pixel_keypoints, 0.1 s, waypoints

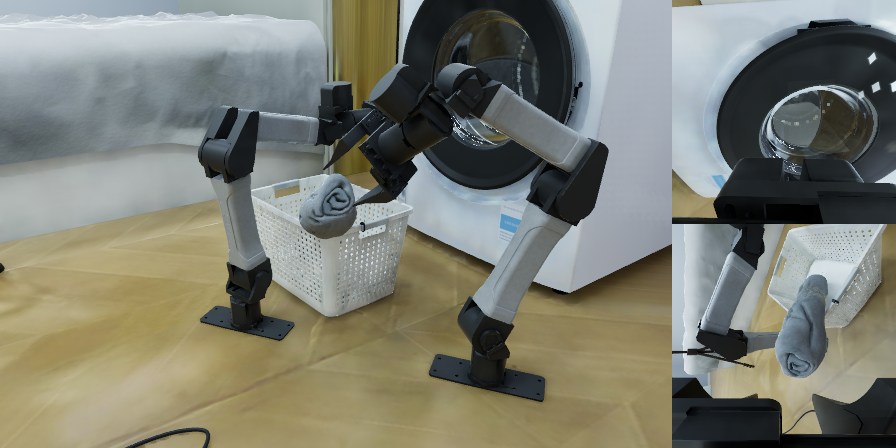R 13 -66 896, -58 31 75, 62 76 17, 74. L 180 -243 1272, 89 -20 41, -1 -90 -43, 0. Camera 629, -1 -93 -37

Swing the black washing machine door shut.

R560412507498432512535488509 L532355501576339500576352500
